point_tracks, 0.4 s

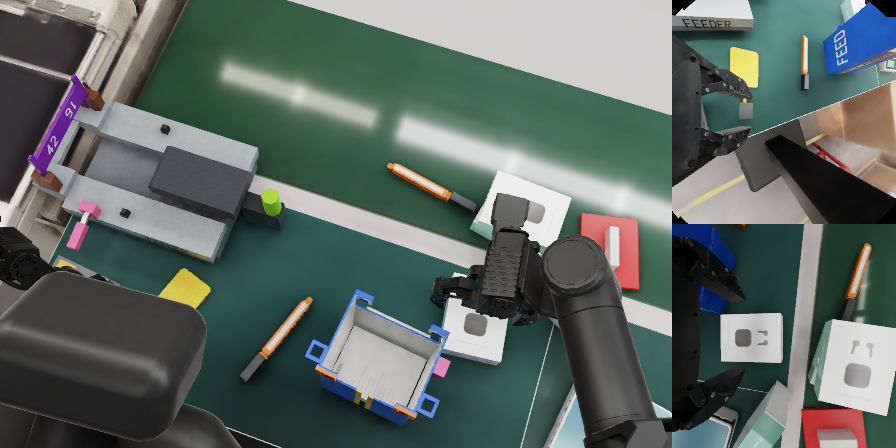R 226 139 1160, 1 33 94, 97 22 -9, 108. L -327 181 1133, 40 59 70, -61 74 -27, 54. Camera 1200, 0 -34 -94
0: (495.1, 293.6, 1.047)
1: (440.0, 302.7, 1.165)
2: (520.5, 321.8, 1.154)
10: (72.1, 301.5, 1.048)
11: (106.1, 360.8, 1.122)
12: (139.4, 323.0, 1.143)

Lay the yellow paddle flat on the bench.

0: (495.0, 293.9, 1.047)
1: (440.0, 303.0, 1.166)
2: (520.4, 322.1, 1.155)
10: (78.9, 305.1, 1.060)
11: (111.7, 363.9, 1.134)
12: (144.6, 326.0, 1.155)
